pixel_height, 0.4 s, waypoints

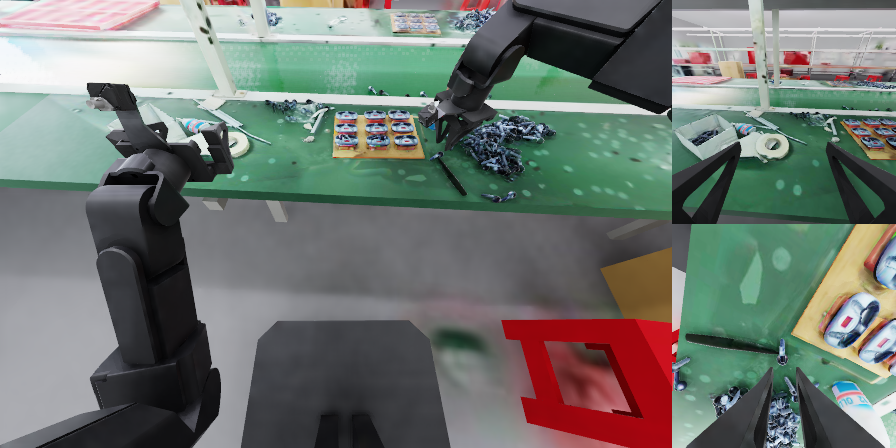R 248 326 405, 0 100 0, -45 0 89, 26. L -238 226 313, 1 8 100, 100 0 -1, 99. Base. Camera 368, 0 87 50, 100 0 0

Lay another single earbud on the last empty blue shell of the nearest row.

R445143036503499499501 L193129142500500500499 B500500500
